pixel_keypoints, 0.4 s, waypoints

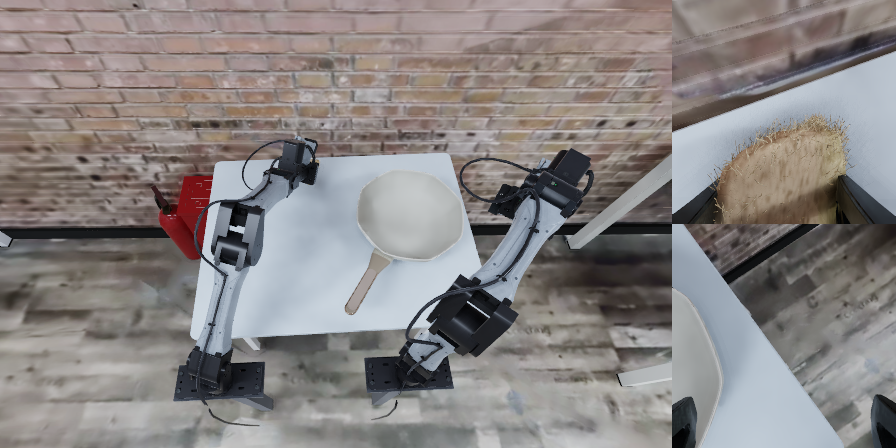R 415 -21 816, 25 9 96, 85 46 -27, 87. L -91 -186 1177, 23 -29 93, 95 28 -15, 49. Camera 950, 1 -51 -86

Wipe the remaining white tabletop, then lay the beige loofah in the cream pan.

R696476500657470501706504498 L461481460481476468466469466
